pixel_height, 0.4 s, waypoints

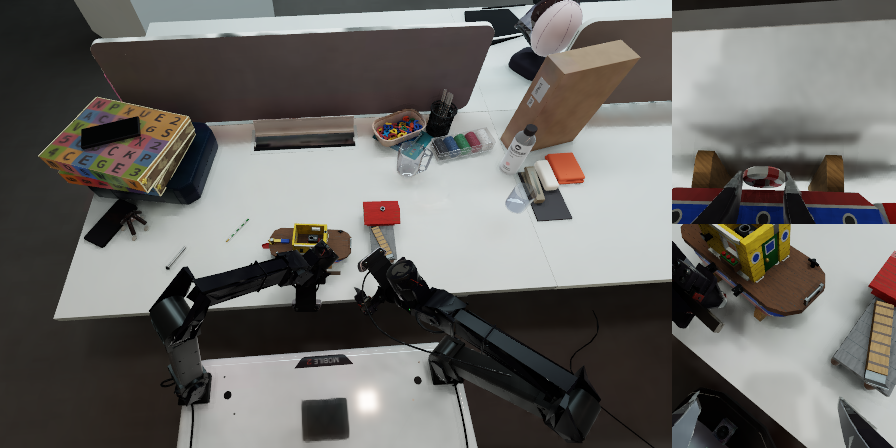R 80 860 339, -48 68 56, 76 1 65, 87. L -82 941 394, 1 91 42, -100 0 2, 25. Camera 981, -1 87 50, 100 1 0

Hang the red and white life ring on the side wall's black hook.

R371279121500500500501 L310271045501499499489
